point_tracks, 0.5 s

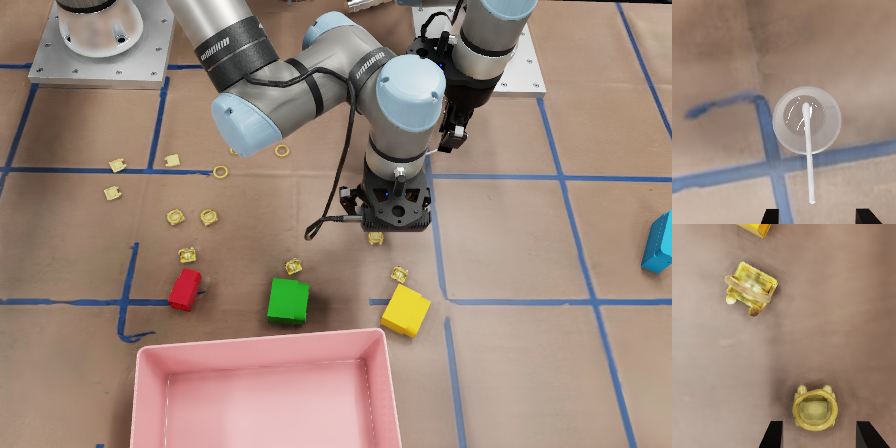R 67 -1 882, -5 49 87, -100 0 -6, 36. L 184 -144 921, -8 49 87, 16 -85 49, 36. Camera 804, 6 -49 -87
0: (388.3, 181.7, 0.777)
1: (395.3, 223.3, 0.883)
2: (360.9, 223.2, 0.880)
10: (466.7, 88.0, 0.817)
11: (447.0, 125.4, 0.935)
12: (444.9, 151.5, 0.908)

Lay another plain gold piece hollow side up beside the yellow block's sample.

0: (390.3, 170.2, 0.762)
1: (397.4, 214.0, 0.868)
2: (362.1, 213.9, 0.865)
10: (466.6, 88.1, 0.817)
11: (446.9, 125.4, 0.935)
12: (444.8, 151.6, 0.908)
